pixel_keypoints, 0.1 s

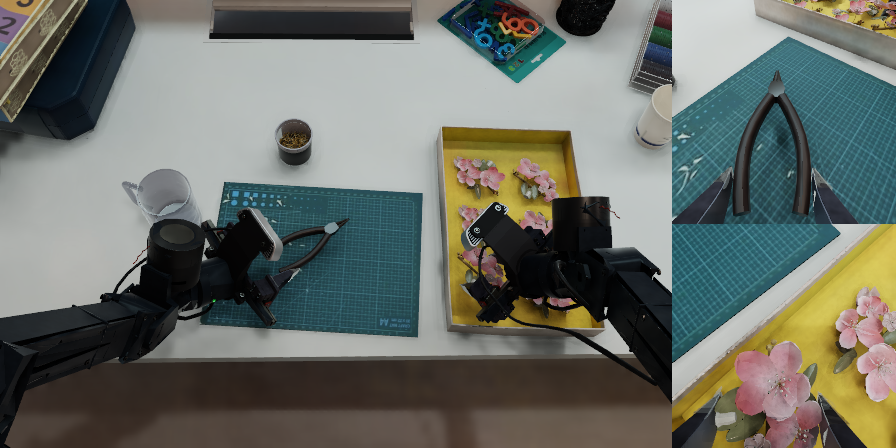R 203 68 866, -45 5 89, 68 -62 38, 59. L -76 47 866, 71 -22 67, 56 75 -36, 49. Camera 851, 2 -43 -90

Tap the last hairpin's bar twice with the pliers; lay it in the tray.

R708578501633596510663551501 L373592516456577516438536508
